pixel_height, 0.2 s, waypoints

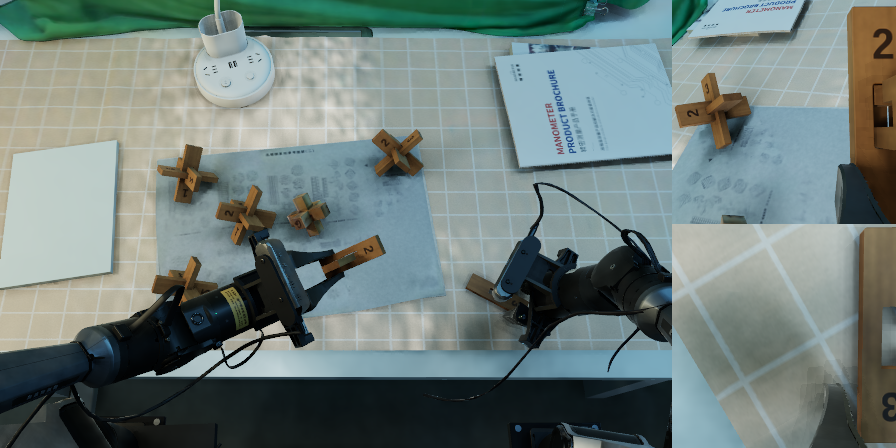R 260 834 225, -27 95 15, 49 0 87, 44. L -13 712 237, 78 38 50, 40 30 -86, 24. Camera 855, 0 92 38, 100 0 0

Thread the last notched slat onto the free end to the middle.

R518302016500499500501 L328268143500500500476
